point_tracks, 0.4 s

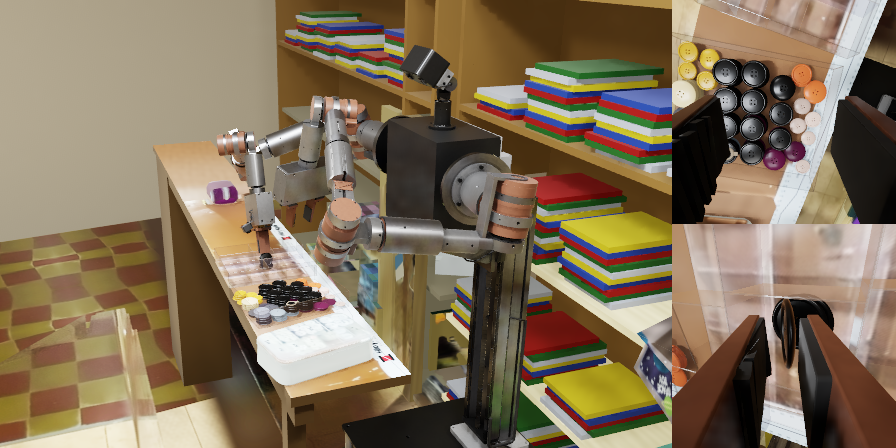R -192 64 1975, 11 99 1, -32 2 95, 13. L -88 -15 1777, -16 84 52, 78 -22 59, 44. Camera 797, 0 -94 -34
0: (258.7, 203.1, 1.973)
1: (265.3, 248.0, 1.959)
2: (262.4, 247.9, 1.990)
10: (306.0, 173.8, 1.714)
11: (309.9, 214.8, 1.796)
12: (288.4, 220.6, 1.758)

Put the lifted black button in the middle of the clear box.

0: (258.7, 203.3, 1.973)
1: (265.7, 248.2, 1.956)
2: (262.2, 248.1, 1.994)
10: (306.0, 173.8, 1.714)
11: (309.8, 214.8, 1.796)
12: (288.5, 220.6, 1.758)
